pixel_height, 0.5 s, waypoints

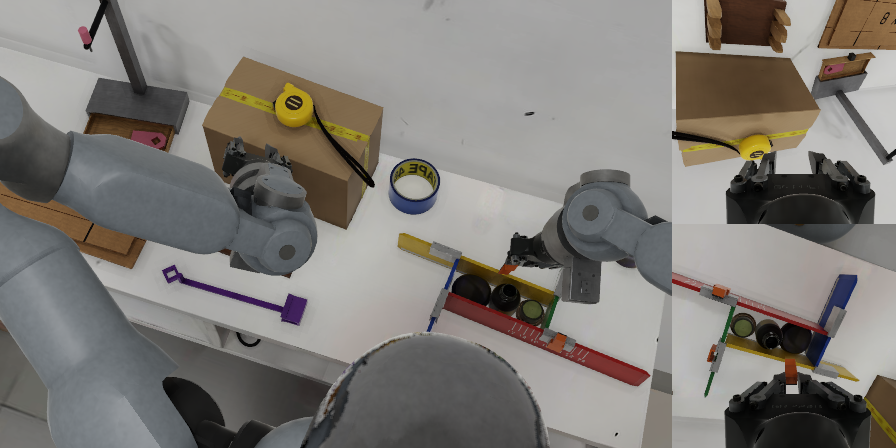R 272 1139 500, -18 96 24, -98 -19 4, 14. L -121 1009 629, -15 63 76, -94 -34 9, 39. Camera 1300, 0 90 44, 100 0 0

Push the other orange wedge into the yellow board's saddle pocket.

R561268151522440483486 L141075324538459479501
